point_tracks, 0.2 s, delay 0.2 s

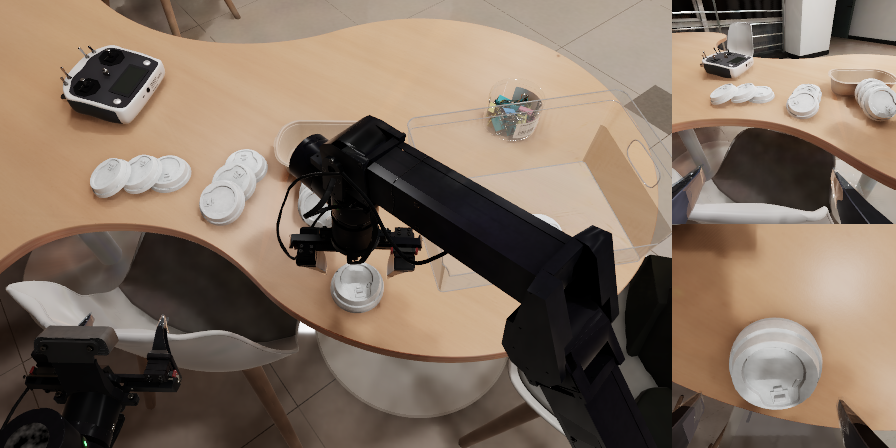R 30 67 721, 5 56 82, 100 3 -8, 87. L -263 127 624, 2 -72 70, 100 2 -1, 88. Camera 699, -5 -56 -83
0: (355.1, 223.1, 0.622)
1: (319.5, 268.7, 0.725)
2: (394.0, 271.7, 0.717)
10: (89.5, 421.2, 0.541)
11: (167.9, 326.9, 0.624)
12: (81.8, 324.7, 0.625)

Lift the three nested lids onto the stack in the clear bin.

0: (356.0, 241.8, 0.658)
1: (321.5, 282.5, 0.761)
2: (392.8, 285.7, 0.752)
10: (89.4, 421.2, 0.541)
11: (167.8, 326.9, 0.624)
12: (81.7, 324.6, 0.625)
